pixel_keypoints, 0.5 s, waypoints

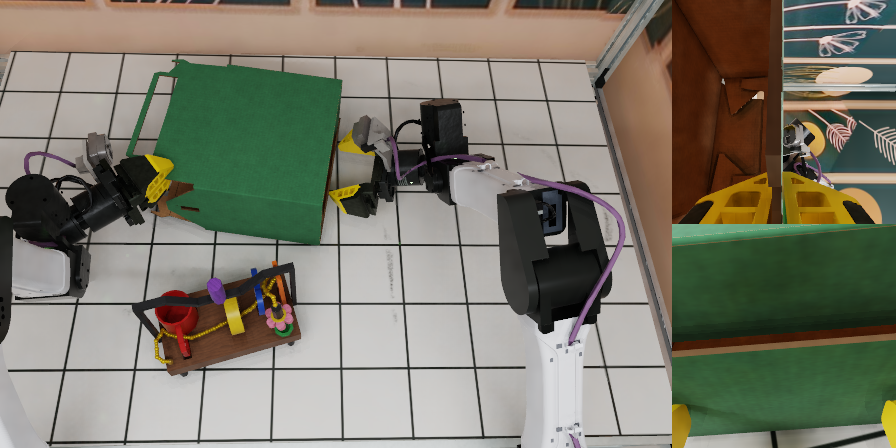R 9 -87 941, -94 1 33, 16 -86 49, 92. L -250 -82 846, 79 -54 31, 5 -44 -90, 3. Camera 859, 5 -44 -90

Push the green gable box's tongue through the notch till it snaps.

R571411493493460492503370490 L256482501330414503332424498
